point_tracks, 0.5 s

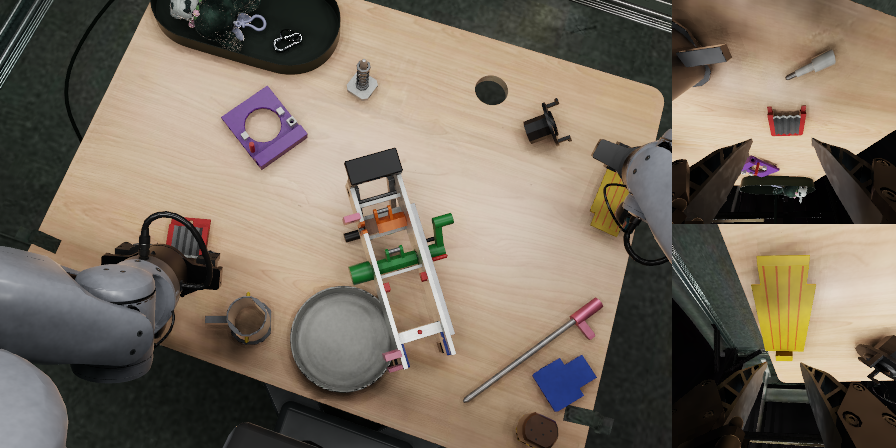R 413 -81 949, 23 -17 96, -89 -44 13, 39. L -202 30 908, 6 -24 97, -99 -12 3, 70. Camera 937, 0 -29 -96
0: (655.9, 173.8, 0.834)
1: (657.6, 174.2, 0.945)
2: (616.9, 155.9, 0.953)
10: (152.7, 275.2, 0.791)
11: (148.1, 242.4, 0.909)
12: (215.7, 250.7, 0.906)

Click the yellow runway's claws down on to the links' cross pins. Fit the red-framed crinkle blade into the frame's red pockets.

0: (656.0, 173.6, 0.834)
1: (658.0, 174.2, 0.945)
2: (616.7, 155.7, 0.953)
10: (151.4, 272.1, 0.804)
11: (146.0, 240.8, 0.922)
12: (213.7, 247.6, 0.919)
